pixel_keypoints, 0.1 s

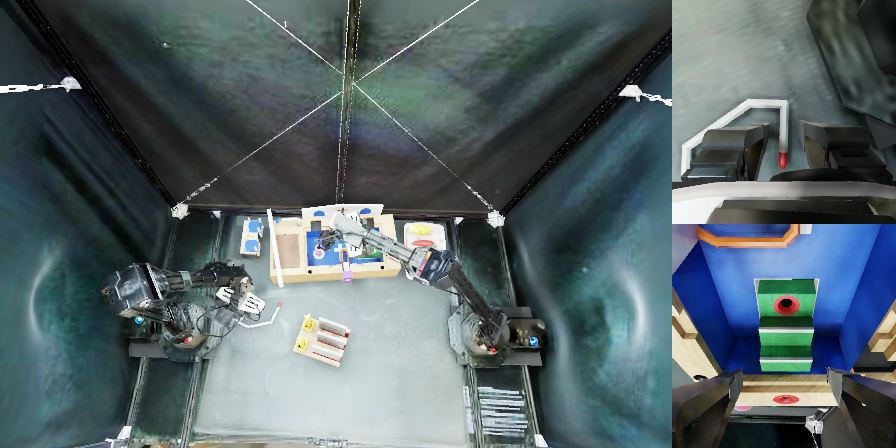R 112 64 1241, 49 34 80, -7 -90 42, 64. L -307 301 1217, -17 71 68, -92 -36 14, 25. Camera 1249, 3 -43 -90

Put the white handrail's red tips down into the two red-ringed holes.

R517511500534548498532509502 L408604500405634498411638501
